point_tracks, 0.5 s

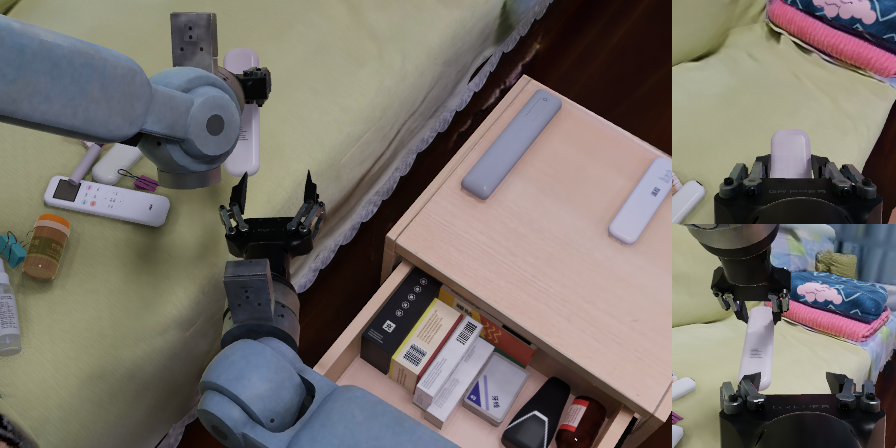R -69 -55 984, 3 -71 70, 100 -3 -8, 71. L -116 -182 1034, 7 -30 95, 100 0 -7, 43. Camera 958, 0 -50 -87
0: (268.2, 252.3, 0.899)
1: (238.2, 178.1, 0.987)
2: (316.2, 175.2, 0.980)
10: (222.0, 90.2, 0.920)
11: (266.7, 75.2, 1.032)
12: (215.5, 75.6, 1.036)

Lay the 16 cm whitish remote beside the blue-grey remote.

0: (251.7, 234.1, 0.928)
1: (221.0, 162.1, 1.013)
2: (296.8, 156.6, 1.006)
10: (242.1, 95.0, 0.913)
11: (264.4, 74.0, 1.025)
12: (248.1, 75.3, 1.026)
